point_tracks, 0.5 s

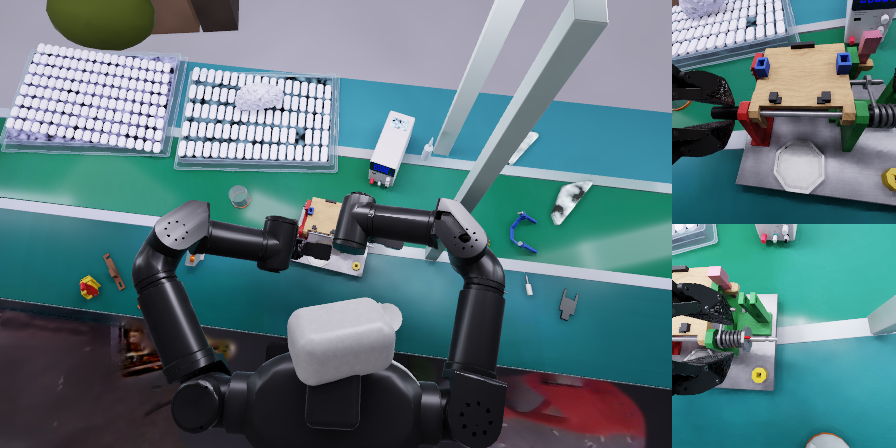R 57 51 1320, 3 17 98, -23 96 -16, 35. L -133 16 1356, 4 -18 98, -18 96 19, 18. Camera 1389, 0 -34 -94
0: (355.2, 235.0, 1.202)
1: (356.8, 232.2, 1.324)
2: (352.8, 249.6, 1.315)
10: (287.8, 237.4, 1.239)
11: (292.4, 235.0, 1.360)
12: (294.4, 223.4, 1.353)

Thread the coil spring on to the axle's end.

0: (355.7, 234.5, 1.188)
1: (357.3, 231.8, 1.310)
2: (353.3, 249.4, 1.301)
10: (287.8, 237.4, 1.239)
11: (292.9, 232.3, 1.358)
12: (293.9, 226.1, 1.355)
